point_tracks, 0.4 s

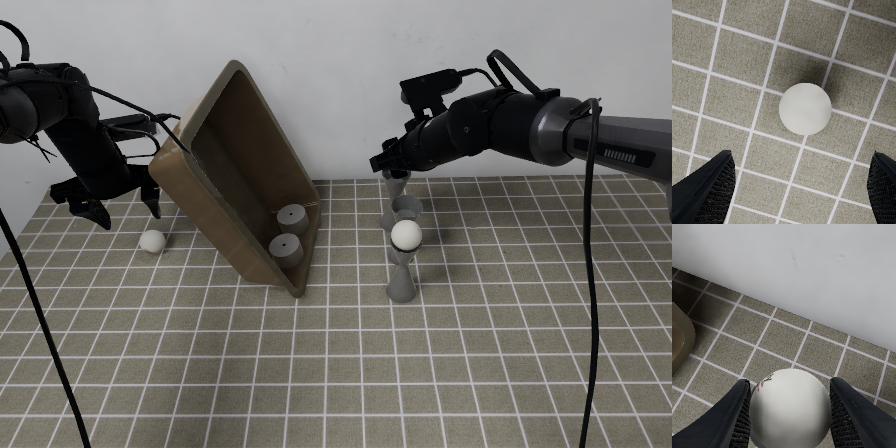R 97 -100 637, -26 4 97, 91 -32 26, 39. L -310 -15 627, -1 58 81, 96 -22 17, 65. Camera 535, -3 -69 -72
0: (438.2, 140.7, 0.521)
1: (382.5, 164.3, 0.630)
2: (416.0, 153.6, 0.645)
10: (94.5, 157.4, 0.530)
11: (159.9, 208.2, 0.635)
12: (101.1, 220.2, 0.620)

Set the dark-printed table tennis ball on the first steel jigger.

0: (436.4, 142.5, 0.525)
1: (375.8, 168.4, 0.630)
2: (419.8, 154.5, 0.651)
10: (94.4, 157.4, 0.530)
11: (160.0, 208.1, 0.635)
12: (100.6, 220.2, 0.620)
